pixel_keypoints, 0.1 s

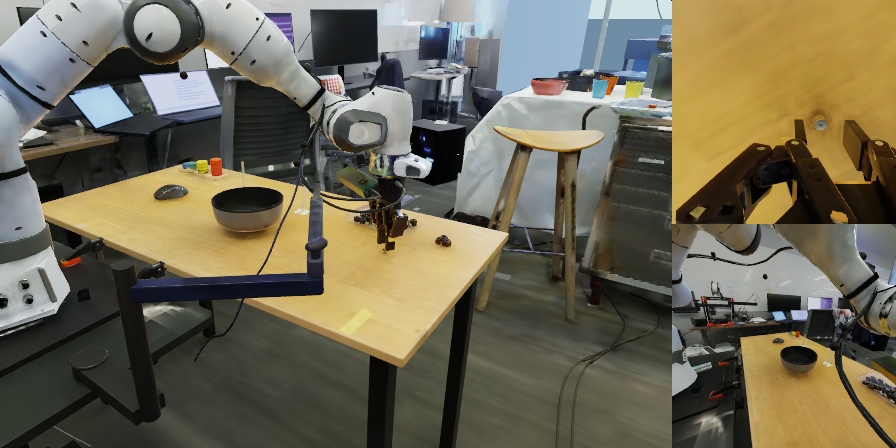R 114 42 1120, -1 92 39, -40 -36 84, 32. Camera 501, 0 -92 -39

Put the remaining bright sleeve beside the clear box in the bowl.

R552460504554538506545526501
